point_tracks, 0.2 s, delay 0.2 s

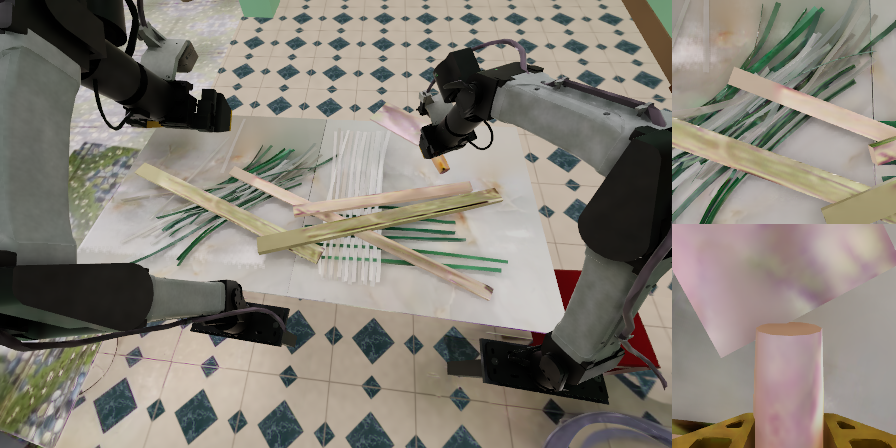R 238 -183 646, 0 9 100, 93 -36 3, 23. L -246 -179 465, 12 -2 99, 99 10 -11, 94. Camera 619, -7 -48 -88
0: (456.5, 125.5, 0.526)
1: (426.0, 151.4, 0.645)
2: (442.5, 145.2, 0.646)
10: (135.3, 87.0, 0.345)
11: (225.7, 122.8, 0.458)
12: (164.8, 119.3, 0.471)

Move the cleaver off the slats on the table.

0: (456.4, 120.1, 0.584)
1: (427.2, 147.1, 0.699)
2: (432.6, 143.2, 0.703)
10: (135.3, 87.0, 0.345)
11: (225.6, 122.8, 0.458)
12: (164.8, 119.2, 0.471)
